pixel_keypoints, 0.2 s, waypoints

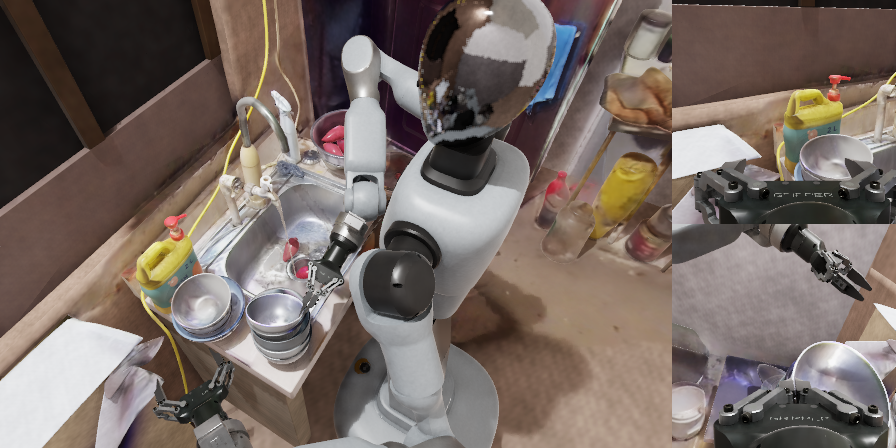R -74 198 946, -50 85 -18, -87 -49 8, 2. L -289 264 818, -56 -42 72, 81 -45 37, 102. Camera 1039, -1 -64 -77

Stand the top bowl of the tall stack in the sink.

R494556490470629490463623490
